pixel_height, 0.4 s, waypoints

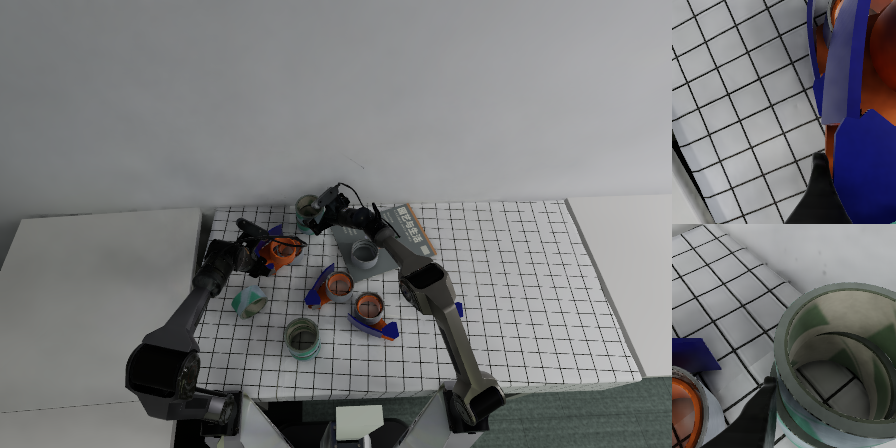R -58 984 649, -63 58 52, 64 1 77, 97. L -224 902 439, 2 92 39, 88 17 -45, 43. Camera 1066, 0 85 52, 100 0 0

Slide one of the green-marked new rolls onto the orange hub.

R310210079500498500501 L252261164500500500457
